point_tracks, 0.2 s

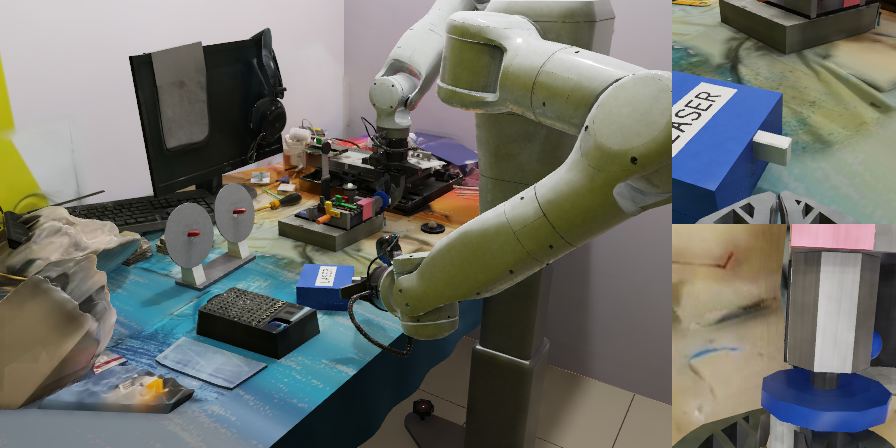R 128 -53 1405, -2 94 35, -80 -22 56, 11. L 59 104 1007, -22 6 97, 97 -9 22, 0. Camera 522, -1 -93 -36
0: (393.4, 151.1, 1.364)
1: (396.3, 202.6, 1.397)
2: (385.1, 199.9, 1.414)
10: (393.1, 289.2, 0.890)
11: (376.8, 285.3, 1.009)
12: (365.4, 286.7, 1.004)

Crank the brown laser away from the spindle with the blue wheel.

0: (392.2, 152.7, 1.367)
1: (394.7, 203.9, 1.401)
2: (384.7, 201.5, 1.417)
10: (393.0, 289.1, 0.890)
11: (376.7, 285.3, 1.009)
12: (365.3, 286.6, 1.004)
